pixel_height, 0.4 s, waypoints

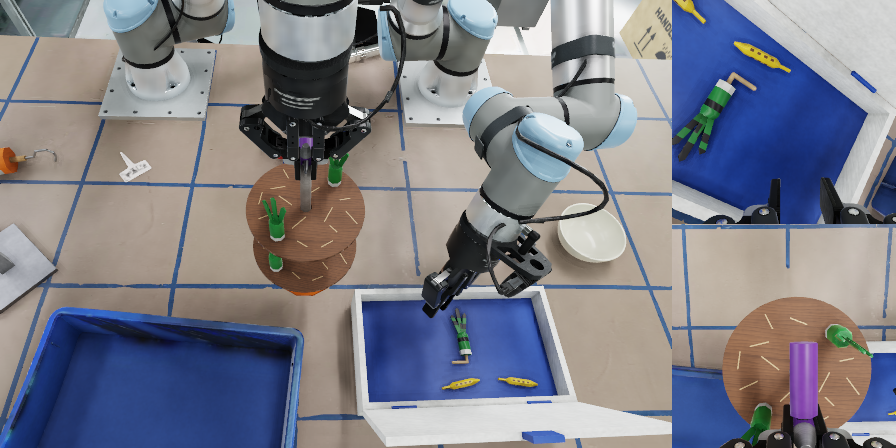R -11 405 309, 0 100 0, 100 0 2, 15. L 199 656 236, -22 91 -34, -77 -38 -51, 30. Camera 813, 5 86 50, 100 -6 0

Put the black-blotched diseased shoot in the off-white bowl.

R306167408500500500485 L472328117530560464501
